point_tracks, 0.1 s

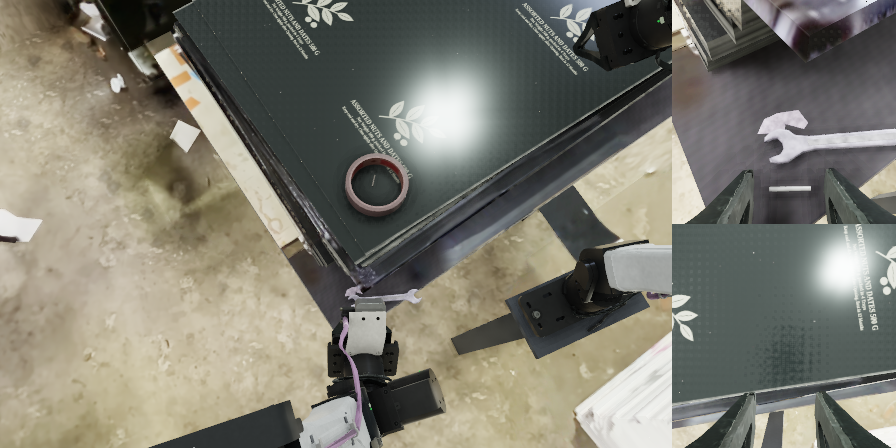R 321 -225 614, -19 -11 97, 91 -38 14, 30. L 35 151 787, -4 -58 81, 100 -1 3, 36. Camera 814, 0 -31 -95
0: (678.0, 13.4, 0.497)
1: (577.4, 49.6, 0.611)
2: (610.8, 36.3, 0.617)
10: (364.5, 381.8, 0.690)
11: (375.6, 318.0, 0.788)
12: (340.8, 318.7, 0.786)

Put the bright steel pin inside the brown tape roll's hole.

0: (678.1, 13.4, 0.497)
1: (577.2, 49.5, 0.610)
2: (611.1, 36.0, 0.617)
10: (363.2, 382.5, 0.698)
11: (375.7, 319.2, 0.796)
12: (340.4, 319.8, 0.795)
